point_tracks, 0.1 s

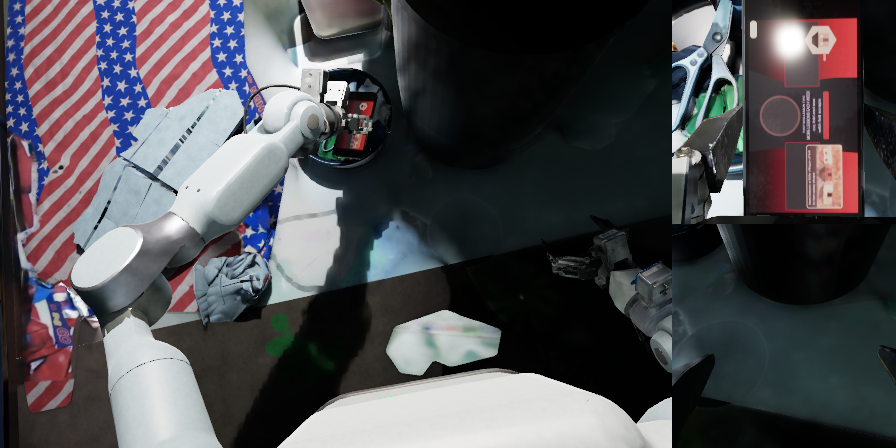R 441 8 914, -25 -56 79, 89 -45 -4, 101. L 41 -219 1044, 37 -17 91, 92 14 -35, 73. Camera 1157, -14 -21 -97
0: (609.2, 267.6, 0.820)
1: (536.7, 242.1, 0.917)
2: (594.3, 213.8, 0.912)
10: (334.0, 122.8, 0.934)
11: (374.8, 125.7, 1.027)
12: (335.1, 123.0, 1.060)

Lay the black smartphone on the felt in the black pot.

10: (340.4, 103.3, 0.955)
11: (369.5, 108.0, 1.058)
12: (347.7, 107.0, 1.075)
